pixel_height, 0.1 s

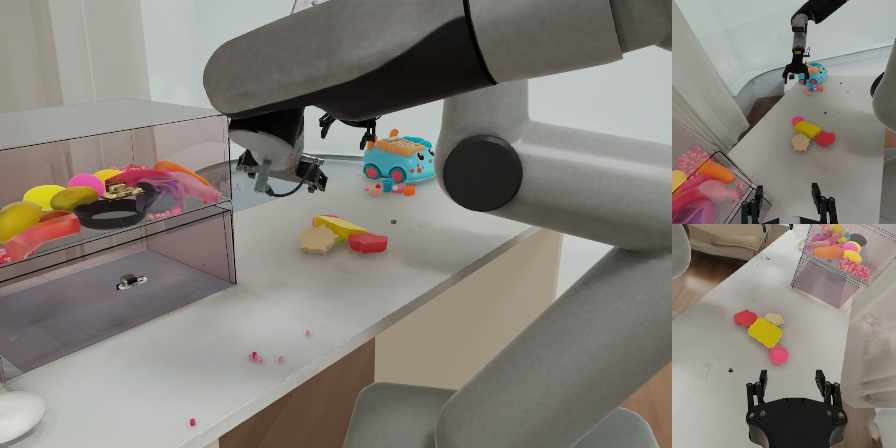R 15 231 1171, -36 59 -72, -93 -23 28, 69. L -68 203 764, -4 49 87, 97 23 -8, 69. Camera 380, 0 33 94, 100 0 0

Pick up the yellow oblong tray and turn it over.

R343139144503496498500 L286180170498504500500
